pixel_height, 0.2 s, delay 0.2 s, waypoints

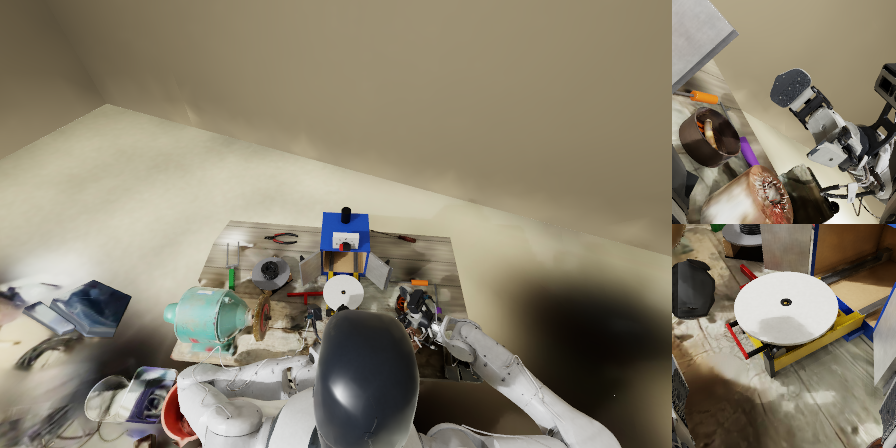R 199 905 438, -82 15 55, 56 -1 83, 119. L 86 892 401, 64 -24 73, 30 -80 -52, 119. Camera 1106, 2 76 65, 100 -2 0

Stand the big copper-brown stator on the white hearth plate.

R390301202500500500501 L362311234515524519501
